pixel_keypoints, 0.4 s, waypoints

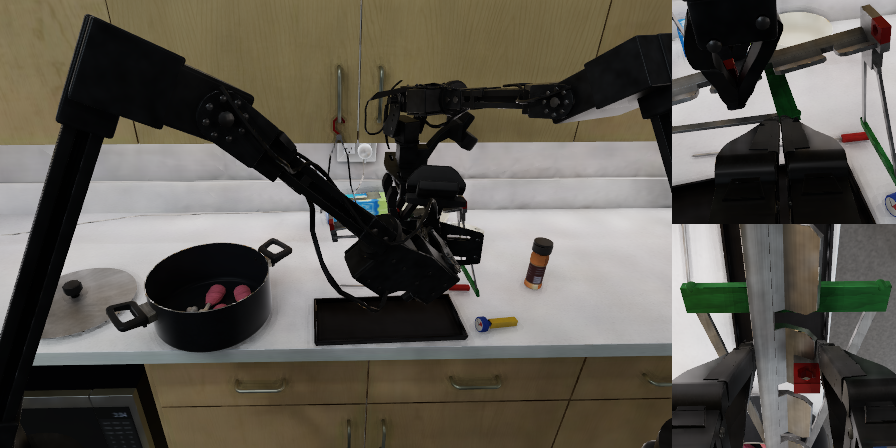R 107 -7 752, 0 88 47, 5 47 -88, 33. L 132 9 665, 14 -26 96, 99 8 -12, 0. Camera 591, 0 -88 -47

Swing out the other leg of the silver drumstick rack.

R564398501559490482561498520 L589537561589504551578502551
